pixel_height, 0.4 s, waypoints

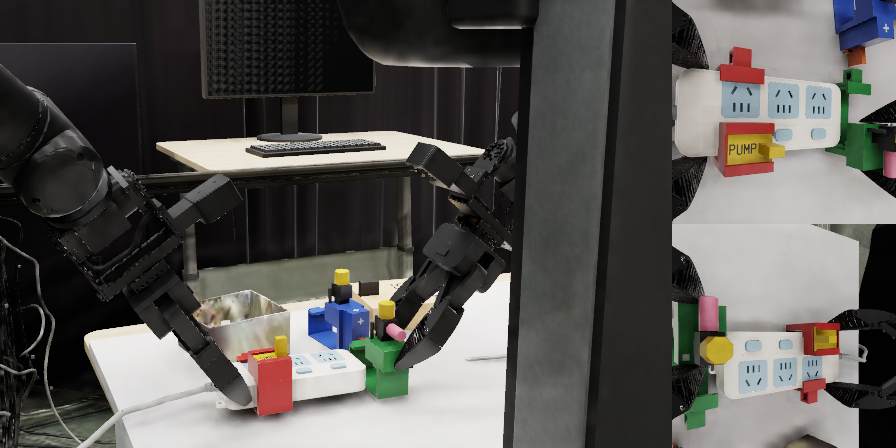R 63 349 900, -61 76 -24, -38 -1 92, 48. L -110 375 862, 52 82 22, 39 0 -92, 69. Camera 400, 0 21 98, 100 0 0

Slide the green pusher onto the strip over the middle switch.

R355356054500500500455 L236389025500500500459
